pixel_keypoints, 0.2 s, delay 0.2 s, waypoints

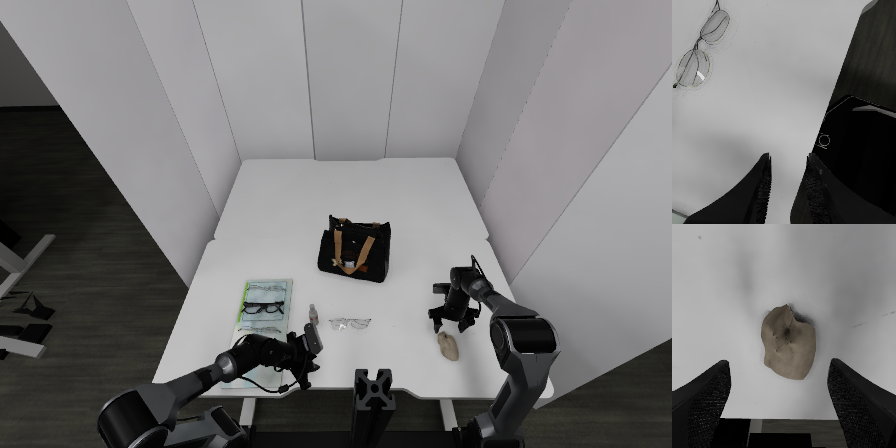R 347 321 928, 0 82 57, 100 0 0, 69. L -61 379 822, 48 48 73, 34 67 -66, 24. Camera 973, -2 -69 -72

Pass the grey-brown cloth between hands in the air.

R622617500598657498630657498 L452696500480721496474693503
